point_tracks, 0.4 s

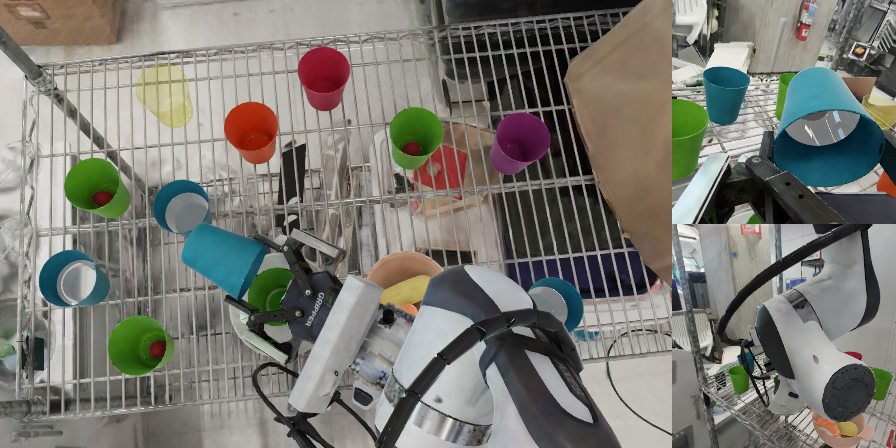R -105 51 709, -84 -41 35, 43 -90 -3, 75. Camera 855, 0 -26 -97
0: (332.2, 316.3, 0.667)
1: (228.4, 305.0, 0.710)
2: (263.2, 231.4, 0.707)

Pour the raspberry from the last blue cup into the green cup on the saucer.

0: (338.6, 331.1, 0.693)
1: (239.7, 300.0, 0.717)
2: (261.7, 259.2, 0.716)
